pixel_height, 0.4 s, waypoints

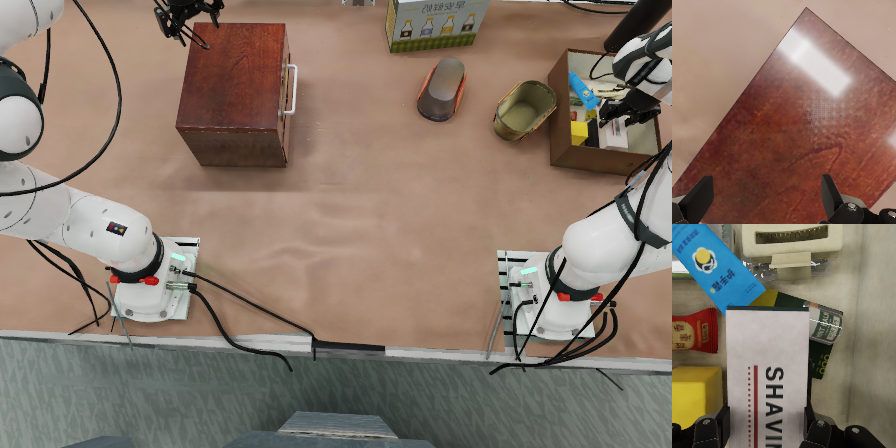R 798 1003 665, 0 100 0, 99 0 -15, 56. L -327 749 749, 0 100 0, 80 0 60, 88. Camera 1080, 0 94 34, 100 0 0

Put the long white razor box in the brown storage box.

R612126077500501501514 L200036331500500500501
